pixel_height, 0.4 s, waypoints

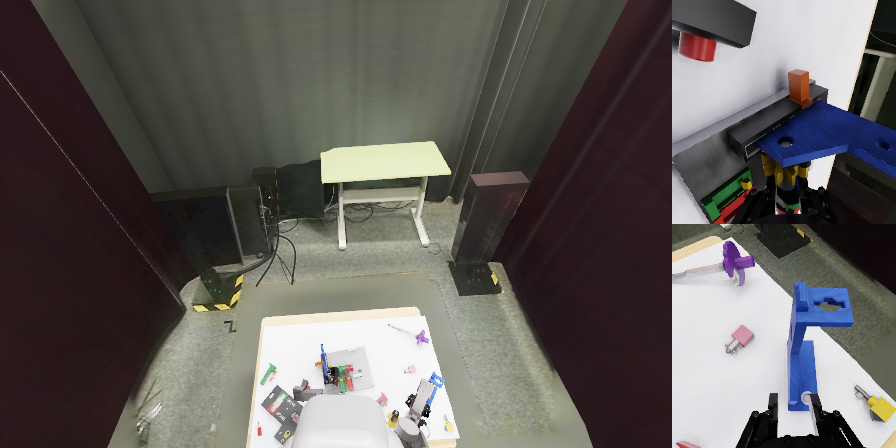R 278 1284 330, 41 71 58, 82 -1 -57, 30. L -45 1323 445, 11 70 71, -13 -69 71, 20. Camera 1386, -2 71 71, 100 3 0

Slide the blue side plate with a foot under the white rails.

R424394064501501501499 L336372062500500500480
